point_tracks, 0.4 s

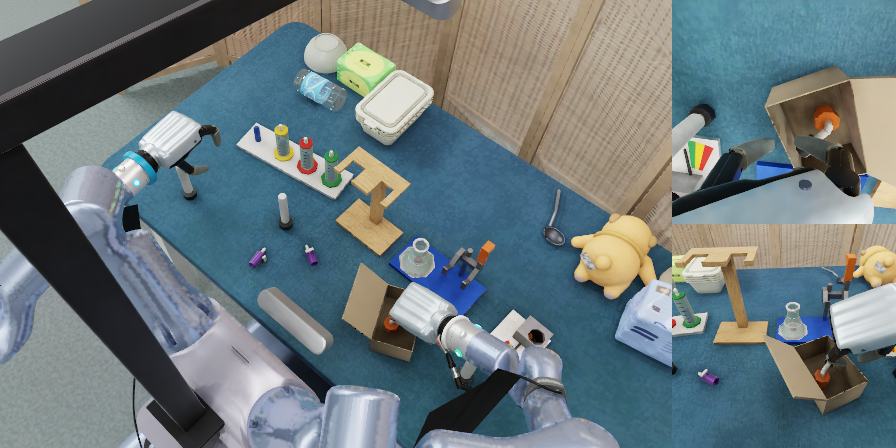R 149 202 1188, 13 44 89, -78 -50 36, 19, tips 3 77 130, 5 121 137, -7 87 84, -25 86 81, -44 91 80. L -248 -135 1237, 50 26 82, 44 -90 1, 42, tips -1 62 137, 1 126 145, 11 83 87, 29 84 82, 48 90 80. Camera 1196, 0 -51 -86
0: (413.4, 310.1, 1.082)
1: (423.1, 336.3, 1.181)
2: (406.1, 324.7, 1.196)
3: (0.003, 0.077, 0.130)
4: (0.005, 0.121, 0.137)
5: (-0.007, 0.087, 0.084)
6: (-0.025, 0.086, 0.081)
7: (-0.044, 0.091, 0.080)
10: (166.3, 132.3, 1.138)
11: (217.5, 141.6, 1.237)
12: (203.5, 169.6, 1.236)
13: (-0.001, 0.062, 0.137)
14: (0.001, 0.126, 0.145)
15: (0.011, 0.083, 0.087)
16: (0.029, 0.084, 0.082)
17: (0.048, 0.090, 0.080)

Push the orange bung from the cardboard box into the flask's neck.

0: (411.2, 301.1, 1.087)
1: (419.9, 333.5, 1.181)
2: (405.0, 314.9, 1.202)
3: (0.003, 0.078, 0.130)
10: (166.2, 132.2, 1.138)
11: (217.2, 141.9, 1.237)
12: (203.6, 169.1, 1.236)
14: (0.001, 0.127, 0.145)
